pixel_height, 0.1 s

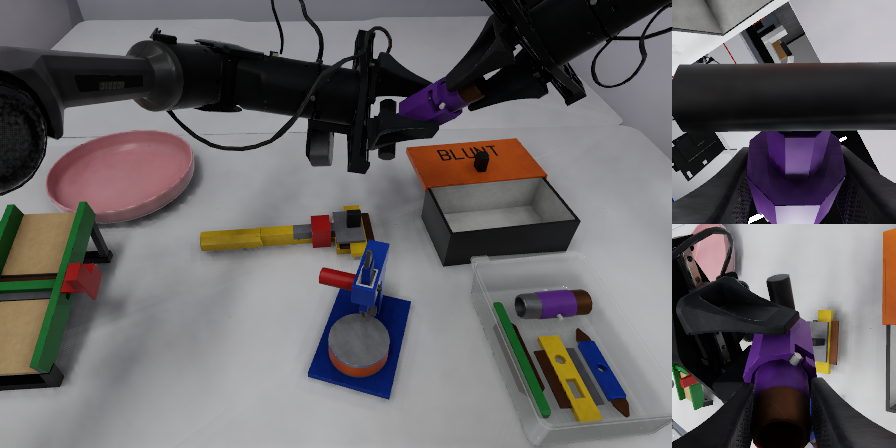R 134 206 433, -68 70 22, 73 67 15, 30. L 97 244 453, 98 19 4, 6 -49 87, 42. Camera 427, 0 67 74, 100 0 0

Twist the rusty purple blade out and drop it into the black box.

R469087221494510506470 L424109184499499499458
